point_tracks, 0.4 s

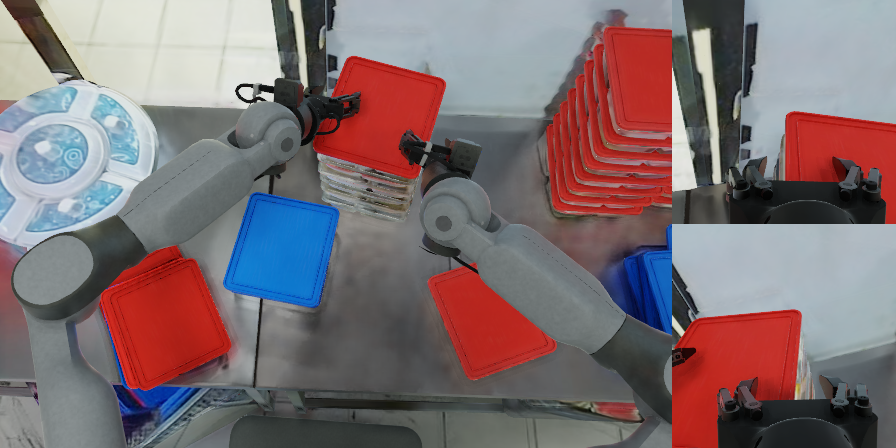R 169 -160 1073, 0 -48 88, 97 22 12, 72. L 8 -254 1118, 38 -45 81, 93 22 -31, 76. Camera 1261, 0 -41 -91
0: (438.0, 162.2, 0.967)
1: (404.1, 131.0, 1.067)
2: (451.6, 142.7, 1.078)
10: (315.0, 109.4, 1.020)
11: (364.1, 95.2, 1.103)
12: (317.3, 87.5, 1.132)

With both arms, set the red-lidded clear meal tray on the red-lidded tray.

0: (435.6, 150.8, 0.977)
1: (399.0, 117.2, 1.073)
2: (451.8, 136.2, 1.091)
10: (303.0, 111.6, 1.018)
11: (360.7, 102.4, 1.091)
12: (312.8, 92.7, 1.134)
